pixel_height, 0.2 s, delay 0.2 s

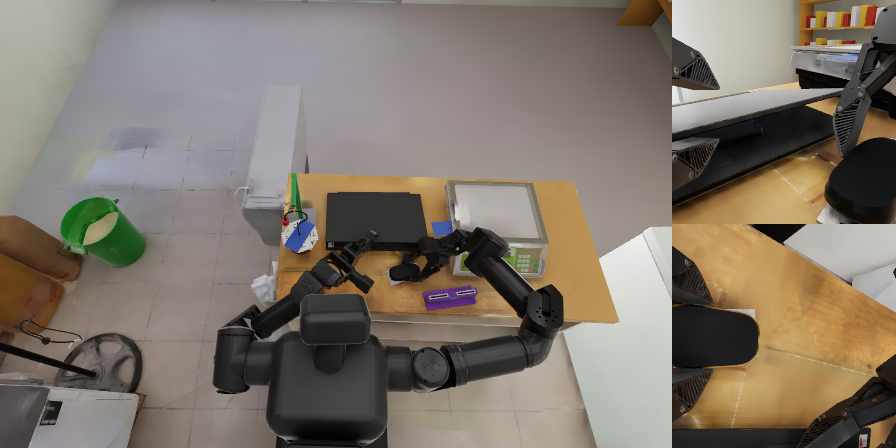R 254 1229 477, -58 81 -11, -19 1 98, 58. L 131 1180 585, 63 35 69, -24 94 -25, 45. Camera 1255, 0 88 48, 100 0 0

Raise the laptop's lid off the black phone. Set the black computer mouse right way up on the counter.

R408271026500500500488 L373235090502499499499
